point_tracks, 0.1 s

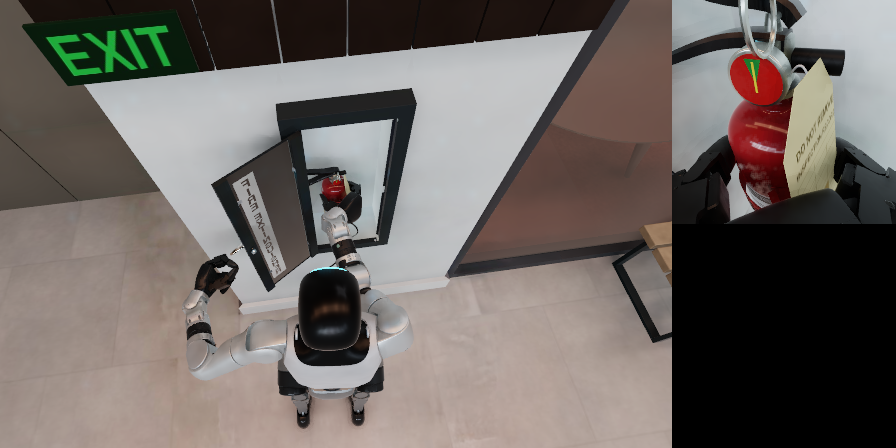R -3 -105 1202, -52 -56 65, 84 -46 28, 74, tips -16 41 135, -18 128 129, -48 46 59. L -276 125 1111, 97 -24 -7, -18 -85 49, 0, tips -1 80 121, 0 86 128, 45 45 60. Camera 1946, -2 -48 -87
0: (357.0, 210.7, 1.124)
1: (321.9, 196.3, 1.189)
2: (348.1, 182.7, 1.215)
3: (-0.016, 0.041, 0.135)
4: (-0.018, 0.128, 0.129)
5: (-0.048, 0.046, 0.059)
10: (197.0, 278.5, 1.119)
11: (237.2, 265.2, 1.116)
12: (237.6, 271.7, 1.106)
13: (-0.001, 0.080, 0.121)
14: (0.000, 0.086, 0.128)
15: (0.045, 0.045, 0.060)

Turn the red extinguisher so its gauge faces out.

0: (355.8, 211.3, 1.121)
1: (319.9, 195.8, 1.188)
2: (353.1, 181.0, 1.214)
10: (196.9, 278.5, 1.118)
11: (237.1, 265.2, 1.116)
12: (237.6, 271.7, 1.106)
14: (0.001, 0.086, 0.128)
